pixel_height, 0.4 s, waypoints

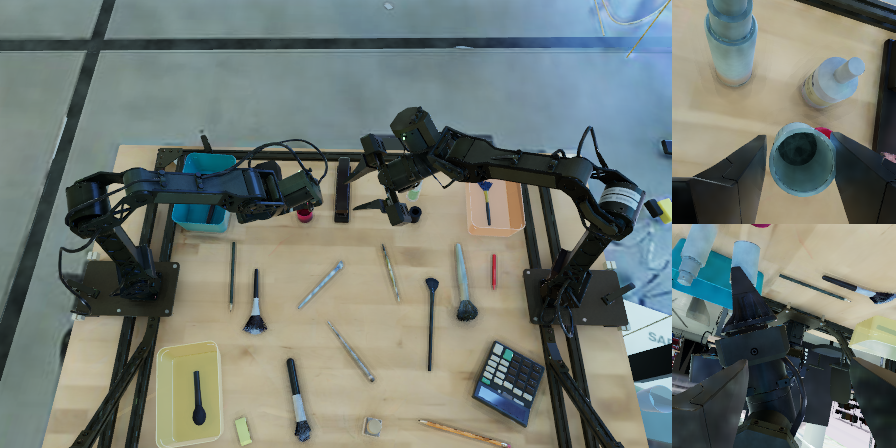R 34 836 446, -84 52 -16, 32 23 -92, 54. L -115 942 489, 13 85 51, 96 -22 14, 33. Camera 1046, 0 91 41, 100 0 0

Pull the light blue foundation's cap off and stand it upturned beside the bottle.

R353195210500500500501 L268205064483500520467
